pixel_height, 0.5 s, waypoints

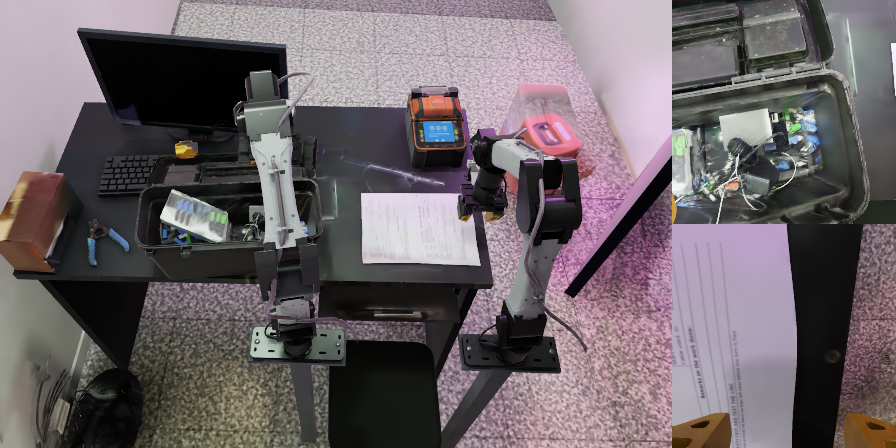R 350 1095 788, 0 100 -2, 100 0 -2, 45. L -111 825 742, 2 88 48, 100 2 -6, 94. Camera 1143, 0 82 57, 100 0 0

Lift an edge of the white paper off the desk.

R474225014500500500499
